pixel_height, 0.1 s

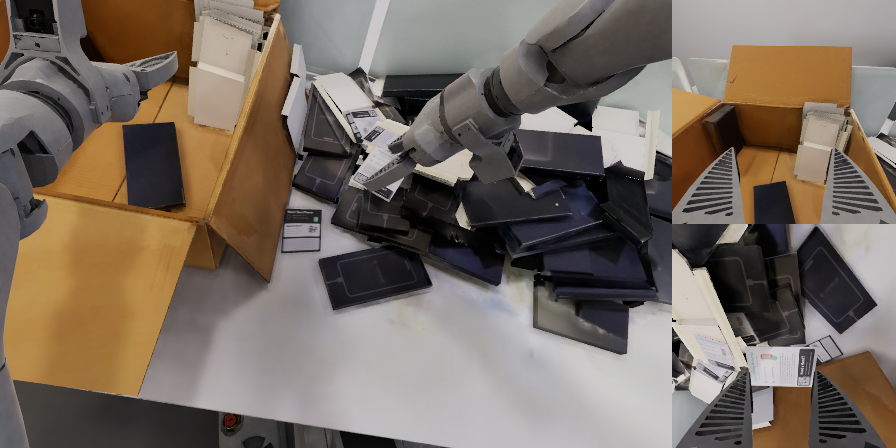R 170 500 385, -28 93 24, -51 7 -86, 79. L -219 406 449, -5 46 89, 100 -1 6, 119. Camera 686, 16 87 47, 98 -18 0

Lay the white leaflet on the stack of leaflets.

R348187140497480505496 L121045296504502501501
